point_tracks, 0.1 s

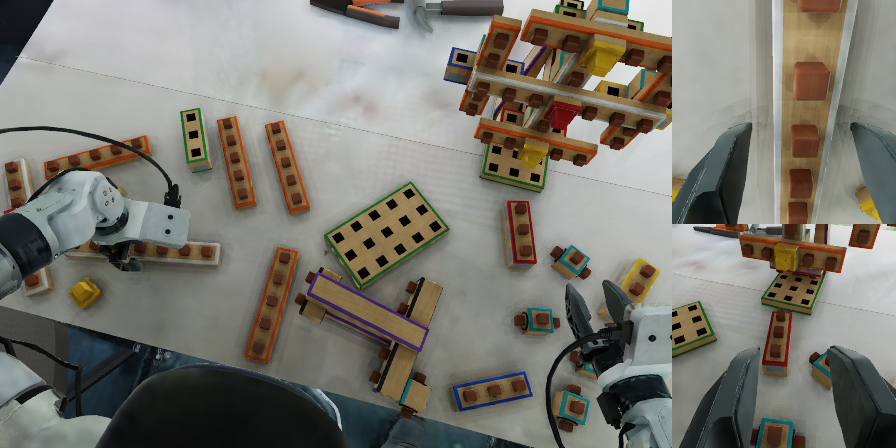R 288 76 558, -7 -75 65, 100 -6 3, 39. L -280 34 708, 1 39 92, -7 92 -39, 55. Camera 687, 0 -38 -92
0: (640.8, 395.4, 0.479)
1: (565.1, 292.7, 0.557)
2: (616.7, 289.4, 0.558)
10: (103.7, 213.8, 0.597)
11: (135.0, 273.1, 0.693)
12: (146.5, 223.7, 0.722)

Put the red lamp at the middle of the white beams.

0: (640.8, 395.2, 0.479)
1: (565.3, 292.5, 0.556)
2: (616.7, 289.2, 0.558)
10: (96.3, 206.1, 0.576)
11: (129.5, 268.7, 0.672)
12: (141.7, 217.8, 0.701)
